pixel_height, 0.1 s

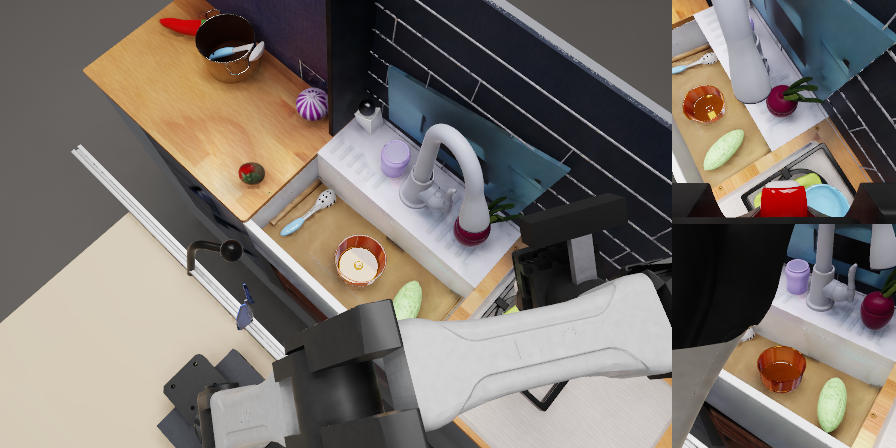R 237 608 117, -11 83 54, 96 -4 26, 33. Camera 762, 0 94 33, 100 0 0

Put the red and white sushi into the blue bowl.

R578318139470490482483
